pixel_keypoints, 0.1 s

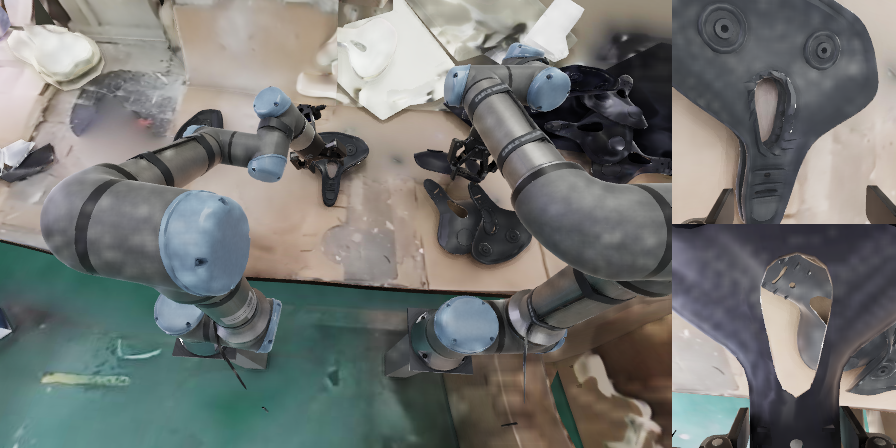R 339 -119 931, -22 80 56, 98 19 12, 63. L -22 -165 1021, 39 30 87, 92 -19 -34, 88. Camera 959, 2 -46 -89

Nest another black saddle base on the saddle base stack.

R654369479616419487629429488 L461380495504393471478416489
